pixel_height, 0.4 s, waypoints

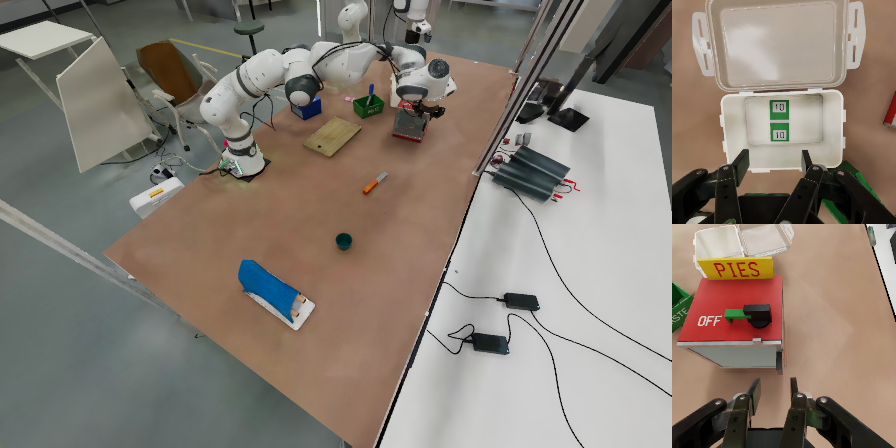R 404 694 1097, 22 82 52, 92 0 -40, 38. L 395 690 1609, 0 100 1, -15 1 -99, 63. Camera 891, -1 81 58, 100 2 0

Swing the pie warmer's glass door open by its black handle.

R427117195500500500501 L405076136499499500501
